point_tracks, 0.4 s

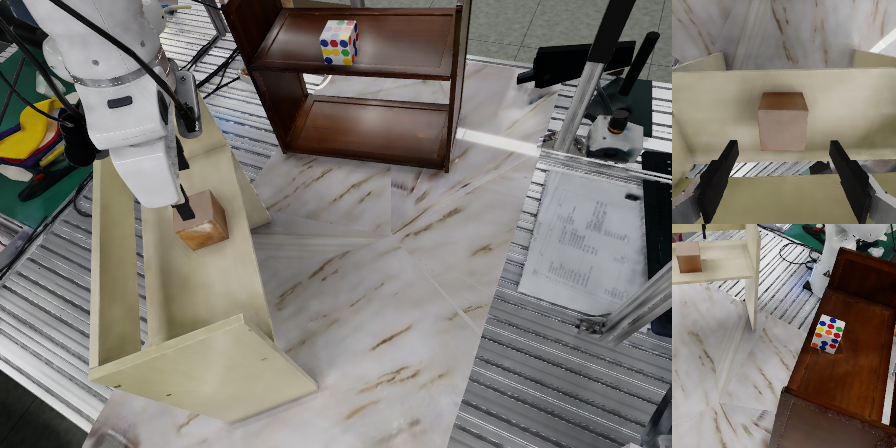R -204 -49 557, 4 57 82, 28 78 -56, 84. Camera 771, -18 -52 -84
0: (148.0, 117.2, 0.459)
1: (181.7, 160.4, 0.586)
2: (187.5, 217.3, 0.527)

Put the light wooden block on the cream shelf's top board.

0: (144.9, 110.7, 0.450)
1: (178.4, 154.7, 0.577)
2: (184.7, 213.2, 0.520)
